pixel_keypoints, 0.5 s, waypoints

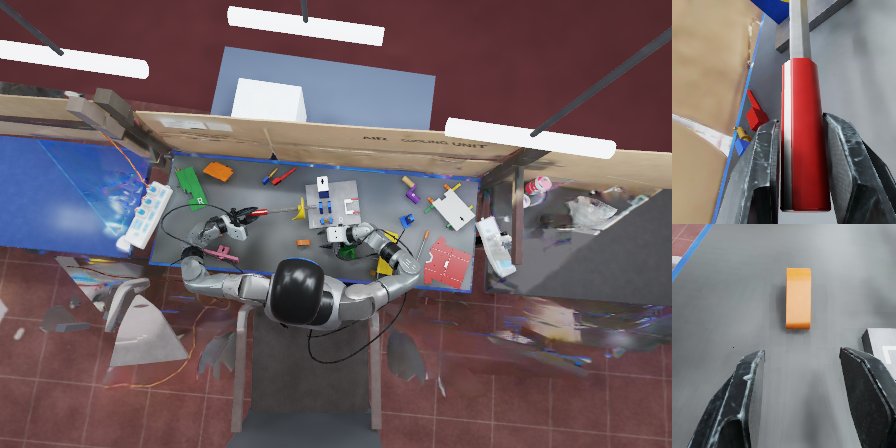R -50 54 1241, -87 17 47, -11 -98 15, 36. L -267 -39 1219, 83 -38 41, 7 80 59, 19. Camera 1270, 0 -15 -99

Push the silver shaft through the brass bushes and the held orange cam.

R505519518475541516474513517 L385503499421487495419479505
